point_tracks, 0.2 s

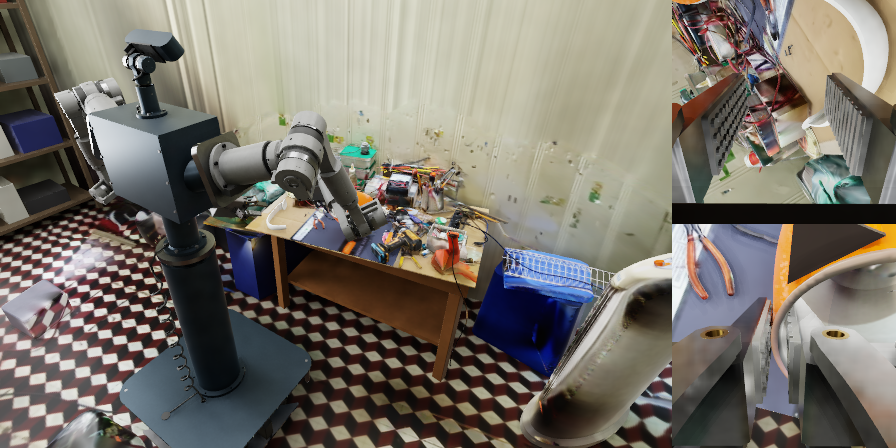R -25 -60 1507, 22 44 87, 98 -7 -21, 7. L -307 -61 1574, 72 7 69, -54 69 49, 43. Camera 910, 0 -84 -54
0: (321.8, 193.0, 1.402)
1: (326.1, 208.9, 1.510)
2: (332.9, 208.3, 1.504)
10: (234.3, 206.2, 1.491)
11: (257.4, 214.5, 1.589)
12: (264.2, 203.7, 1.559)

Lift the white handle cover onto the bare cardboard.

0: (318.4, 198.6, 1.400)
1: (325.0, 212.5, 1.509)
2: (329.9, 212.0, 1.504)
10: (234.3, 206.2, 1.491)
11: (257.3, 214.7, 1.590)
12: (264.3, 203.5, 1.558)
